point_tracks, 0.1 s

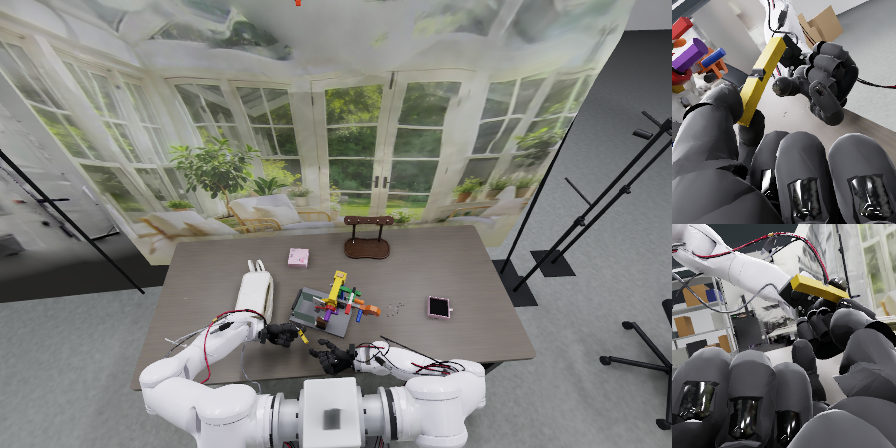R -76 453 1117, -68 -73 1, 73 -68 4, 28, tips -19 -131 206, -7 -161 199, -10 -118 108, 4 -116 106, 15 -113 97. L -131 394 1130, 84 -38 -39, 54 60 59, 7, tips -5 148 194, 0 150 177, -8 128 111, 4 125 96, 20 119 86. Camera 1268, -1 -65 -76
0: (337.6, 370.1, 1.116)
1: (310.8, 350.7, 1.116)
2: (320.3, 341.8, 1.118)
3: (-0.019, -0.131, 0.206)
4: (-0.007, -0.161, 0.199)
5: (-0.010, -0.118, 0.108)
6: (0.004, -0.116, 0.106)
7: (0.015, -0.113, 0.097)
10: (276.8, 336.4, 1.177)
11: (303.4, 330.5, 1.138)
12: (298.9, 327.6, 1.122)
13: (-0.005, 0.148, 0.194)
14: (0.000, 0.150, 0.177)
15: (-0.008, 0.128, 0.111)
16: (0.004, 0.125, 0.096)
17: (0.020, 0.119, 0.086)

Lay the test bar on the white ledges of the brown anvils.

0: (337.6, 370.1, 1.116)
1: (310.9, 350.6, 1.116)
2: (320.2, 341.8, 1.118)
3: (-0.019, -0.131, 0.207)
6: (0.004, -0.116, 0.107)
7: (0.015, -0.113, 0.096)
10: (277.9, 335.5, 1.185)
11: (303.7, 329.3, 1.144)
12: (300.5, 327.2, 1.132)
13: (-0.005, 0.149, 0.194)
14: (0.000, 0.150, 0.178)
